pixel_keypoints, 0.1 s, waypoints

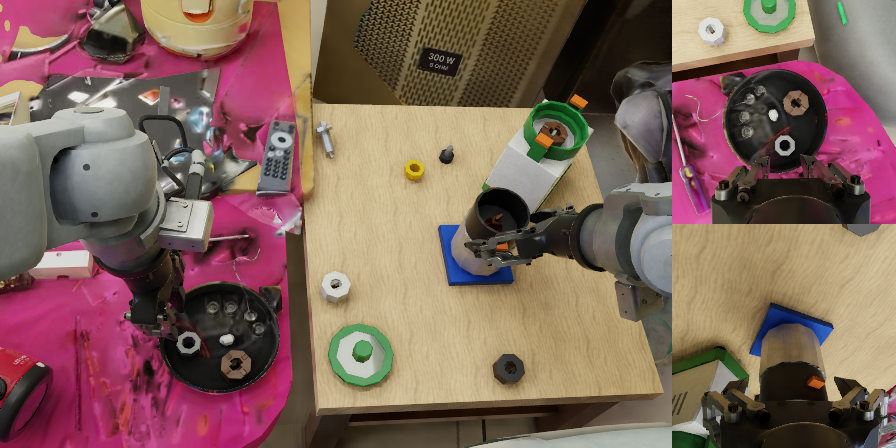R 208 10 952, -39 -3 92, -87 35 -35, 96. L -180 111 833, 3 51 86, -8 86 -51, 34. Camera 869, 14 -51 -85

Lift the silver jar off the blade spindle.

R717517506692487507619537505 L316574500338678501346617498
